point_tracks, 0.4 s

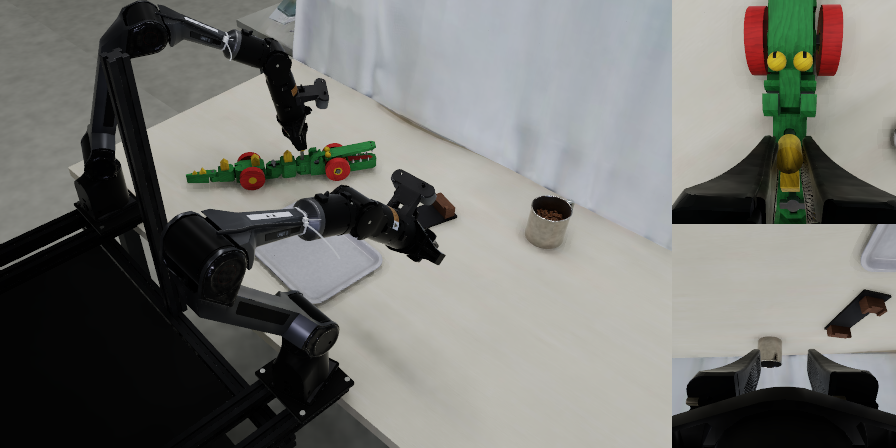R 143 27 1137, 52 21 83, -66 -51 55, 43. L -78 -183 1492, 21 66 72, 14 71 -69, 15. Camera 967, 0 -74 -68
0: (387.9, 225.1, 1.038)
1: (434.6, 249.8, 1.120)
2: (407.1, 230.3, 1.155)
10: (286.7, 98.3, 1.406)
11: (301.5, 146.5, 1.480)
12: (299.9, 136.6, 1.504)

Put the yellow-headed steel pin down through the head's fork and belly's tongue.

0: (387.9, 225.0, 1.038)
1: (434.8, 249.8, 1.120)
2: (407.0, 230.0, 1.155)
10: (286.8, 100.9, 1.412)
11: (300.9, 146.8, 1.491)
12: (300.0, 141.2, 1.504)
